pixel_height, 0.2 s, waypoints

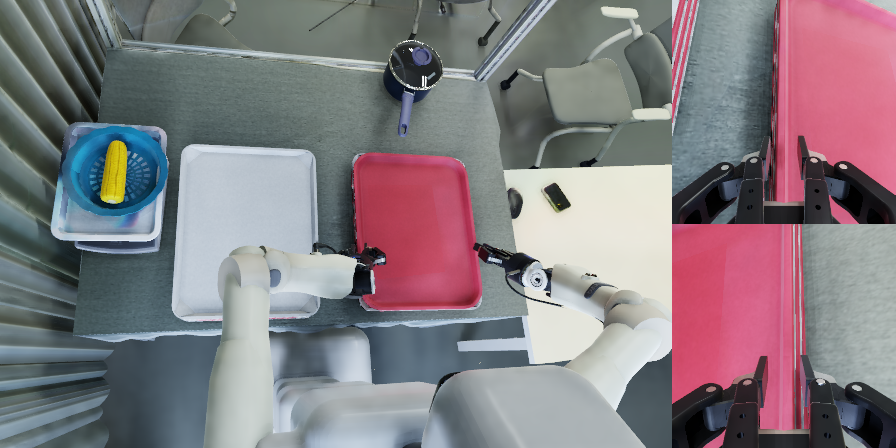R 617 1061 282, -30 77 56, 94 34 4, 29. L 273 1064 265, 25 77 58, 94 -34 4, 30. Camera 1140, 19 94 29, 98 -19 0

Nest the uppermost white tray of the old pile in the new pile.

R483245099500500500501 L359245097501500500501
